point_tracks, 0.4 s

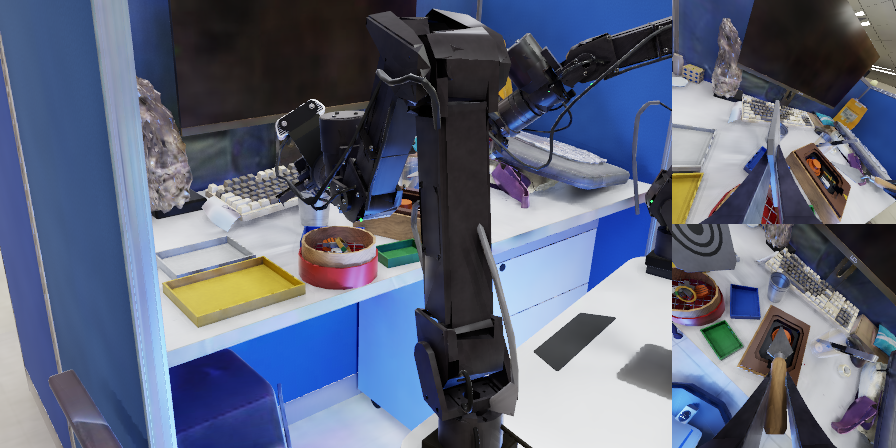R 220 -128 1112, -64 46 61, 22 -65 72, 17. L -32 -101 991, -29 -29 91, 83 -54 9, 6. Camera 450, 0 -93 -36
0: (519.5, 110.9, 1.039)
1: (462.1, 156.5, 1.099)
2: (463.8, 144.4, 1.126)
10: (337.9, 176.3, 0.882)
11: (322.2, 154.2, 0.992)
12: (308.0, 163.2, 0.990)

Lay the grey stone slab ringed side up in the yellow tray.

0: (490.5, 104.4, 1.051)
1: (437.6, 148.5, 1.119)
2: (436.1, 140.0, 1.131)
10: (321.5, 178.3, 0.860)
11: (296.1, 163.8, 0.969)
12: (288.1, 174.2, 0.967)
